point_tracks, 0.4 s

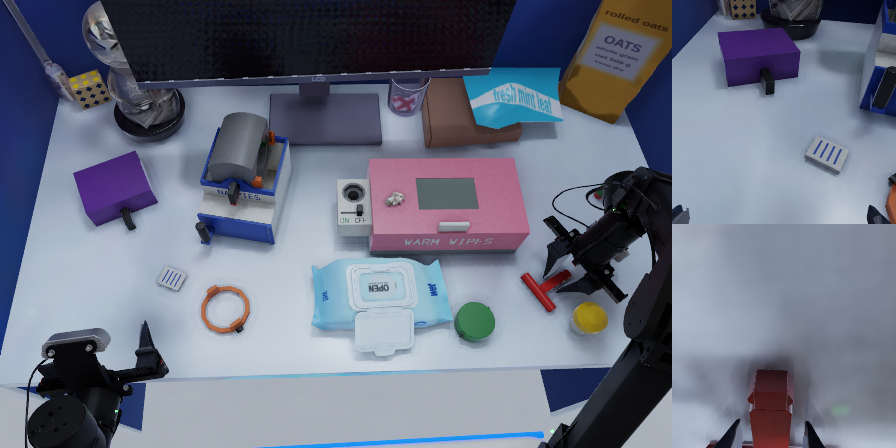R 383 101 903, -28 58 77, 52 76 -38, 30. L -324 160 752, -11 -69 72, 99 -14 2, 88. Camera 851, 2 -46 -89
0: (601.1, 244.0, 0.811)
1: (545.0, 269.9, 0.912)
2: (564.6, 293.1, 0.893)
10: (95.7, 411.8, 0.666)
11: (150.8, 328.5, 0.753)
12: (77.3, 339.0, 0.751)

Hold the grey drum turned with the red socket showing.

0: (600.9, 244.4, 0.810)
1: (544.5, 270.4, 0.911)
2: (564.4, 294.0, 0.891)
10: (95.7, 411.8, 0.666)
11: (150.9, 328.5, 0.753)
12: (77.3, 339.0, 0.751)
